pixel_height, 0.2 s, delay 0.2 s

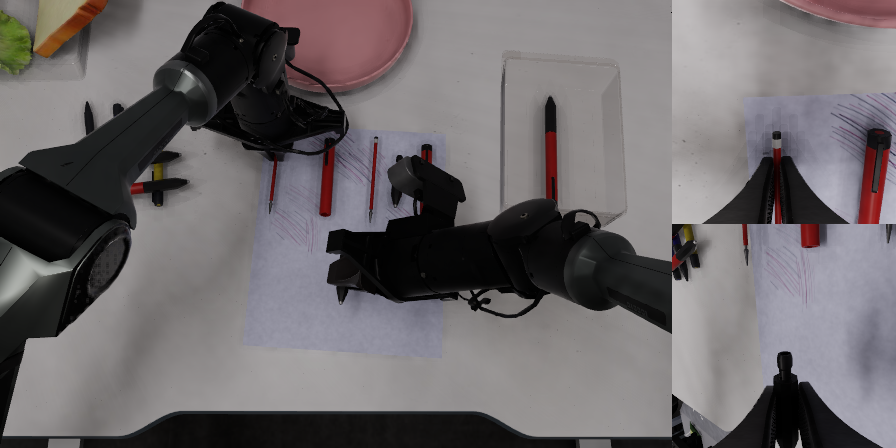R 13 793 267, -68 72 14, 72 69 -7, 12. L -64 842 433, 7 100 5, 100 -7 -7, 3. Camera 864, 0 93 37, 100 0 0

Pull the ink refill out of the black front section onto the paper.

R345274071500500500488 L278148021501501499497
